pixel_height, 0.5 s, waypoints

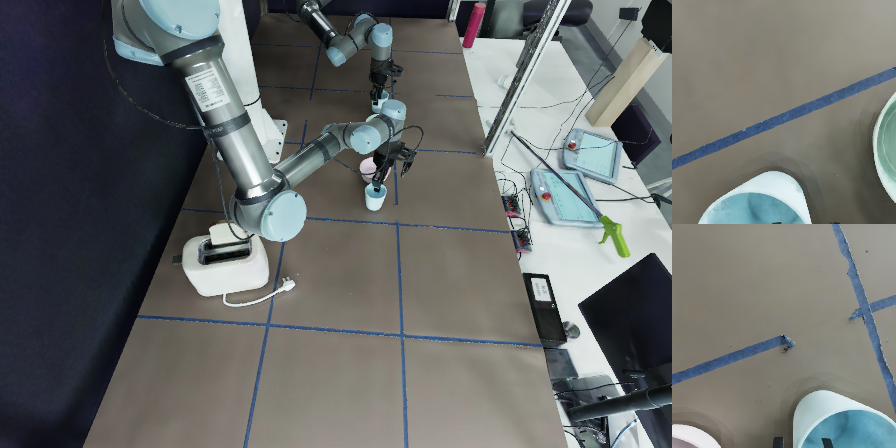R 160 940 833, -4 100 -9, -42 -10 -90, 27. L 191 939 1344, 5 99 10, -42 11 -90, 34. Camera 1015, 1 82 58, 100 -1 0

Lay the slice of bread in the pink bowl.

R379185083500500500513 L377097091500500500506
